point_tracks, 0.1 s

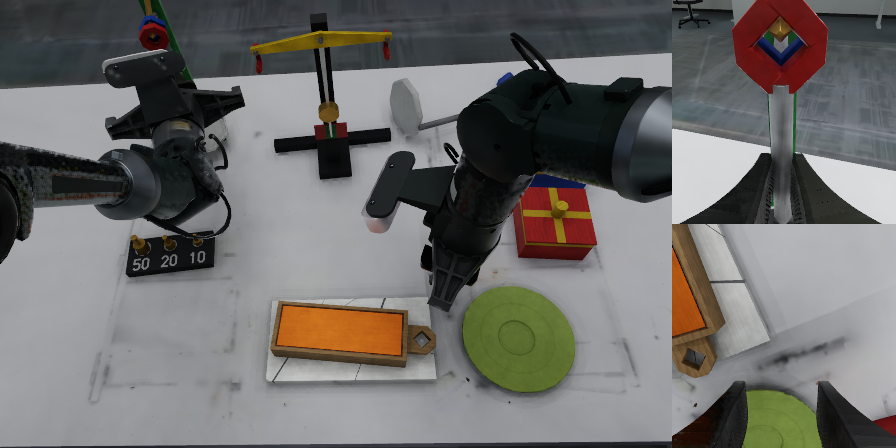R 124 41 521, 1 50 87, 40 -80 45, 38. L -212 -184 624, -26 -68 69, 96 -27 10, 10. Camera 569, -7 -52 -85
0: (476.9, 203.3, 0.417)
1: (441.3, 284.5, 0.508)
2: (457.0, 240.4, 0.534)
10: (177.0, 134.2, 0.541)
11: (185.3, 80.9, 0.625)
12: (162.8, 86.4, 0.622)

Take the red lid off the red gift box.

0: (508.0, 186.8, 0.418)
1: (464.8, 268.7, 0.510)
2: (482.0, 228.5, 0.534)
10: (178.6, 140.0, 0.534)
11: (182.3, 85.2, 0.616)
12: (167.0, 89.2, 0.614)
